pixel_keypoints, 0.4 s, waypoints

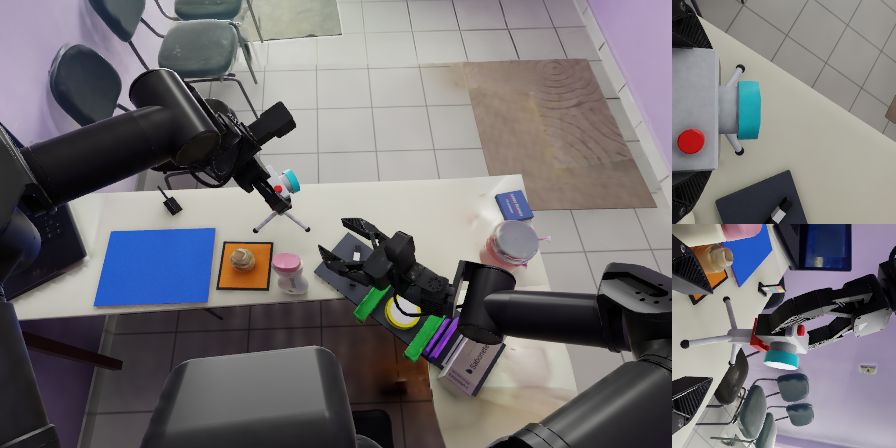R -9 24 853, -75 -42 50, 62 -70 35, 73. L -131 -71 884, 28 27 92, 53 76 -38, 90. Camera 919, 0 -45 -89

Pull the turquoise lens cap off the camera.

R542558498482543497511494500 L422419494451482492449441480
